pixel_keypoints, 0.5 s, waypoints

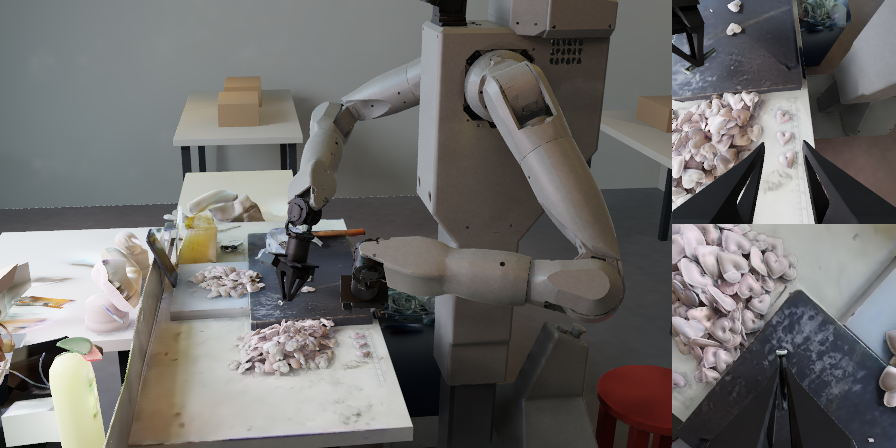R -117 176 1944, -20 98 6, -75 -20 63, 10. L 57 189 1790, -5 56 83, 100 2 4, 45. Camera 865, 0 -94 -34

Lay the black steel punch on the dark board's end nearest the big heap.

R463544503457617505450614501 L529586500540626500509625500
